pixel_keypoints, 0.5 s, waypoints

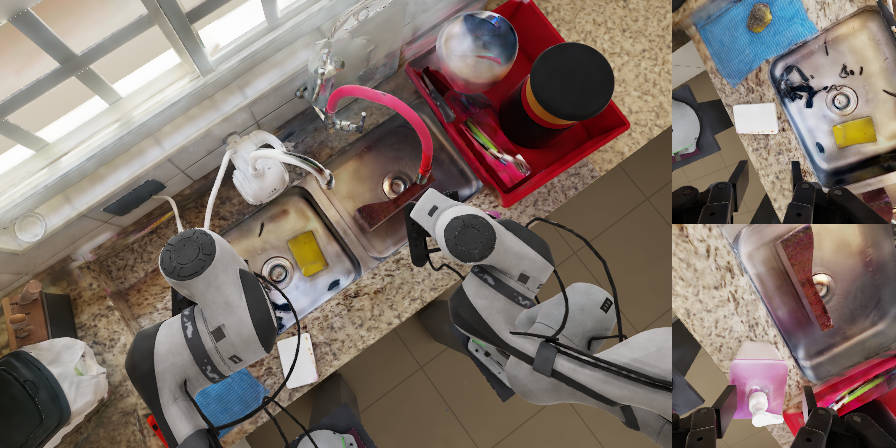R 252 0 956, 19 -6 98, -15 -99 -3, 58. L -157 162 842, 5 36 93, -15 -92 36, 40. Camera 1214, 0 -16 -99

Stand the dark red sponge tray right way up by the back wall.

R567508667588517637569476646 L406538549433555535449588517
